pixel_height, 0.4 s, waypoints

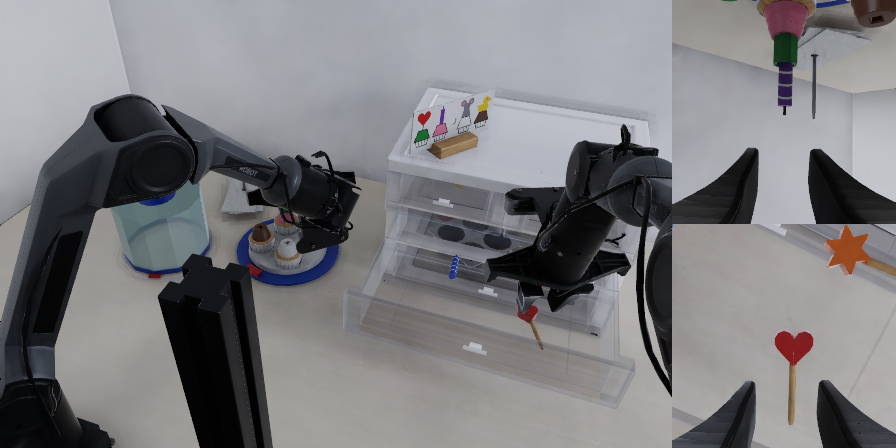R 253 515 494, -2 98 20, 100 1 6, 32. L -72 511 748, -30 43 85, -94 0 -34, 26. Camera 657, 0 62 78, 100 0 0

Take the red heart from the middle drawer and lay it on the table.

R542303140497501500498 L291183146500500500502
